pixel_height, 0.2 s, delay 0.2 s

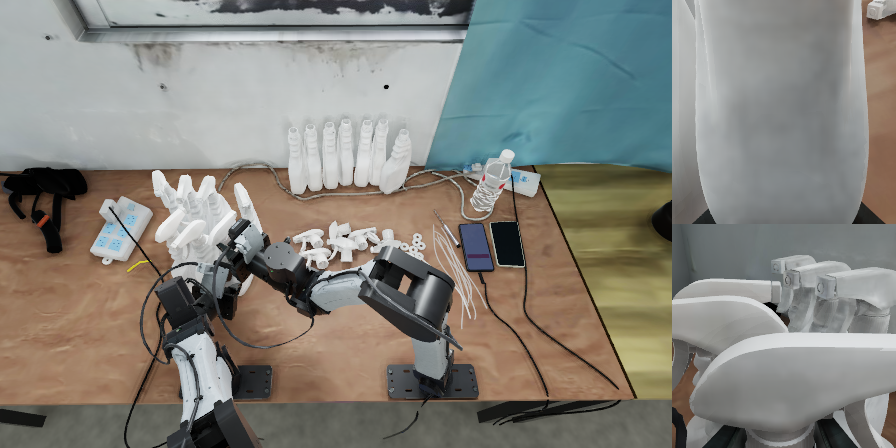R -239 689 408, -84 1 54, 54 0 84, 30. L -253 840 369, 23 58 78, 96 -1 -28, 36. Camera 899, 1 84 55, 100 -1 0

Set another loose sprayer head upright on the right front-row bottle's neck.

R225240216499500497512 L231285058499500500464
